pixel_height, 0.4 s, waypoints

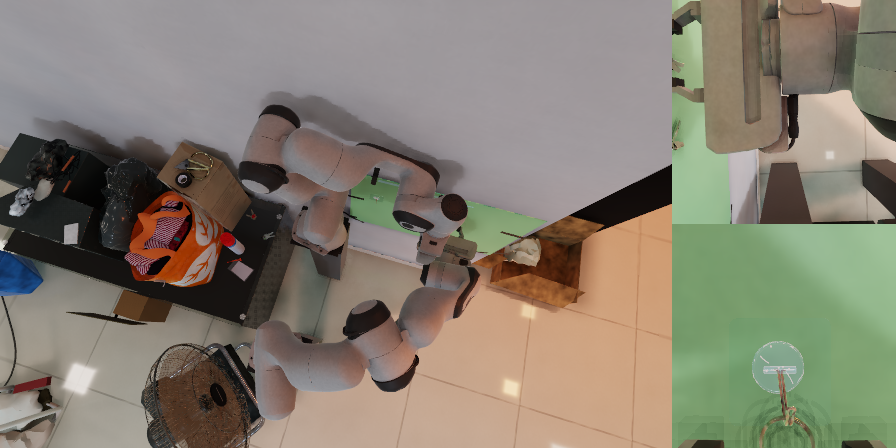R 415 1209 360, 29 0 96, 96 1 -29, 48. L 279 1066 287, -1 100 1, -29 1 -96, 78. Camera 1561, 0 96 29, 100 0 0

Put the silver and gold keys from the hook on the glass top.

R452223351500500500501
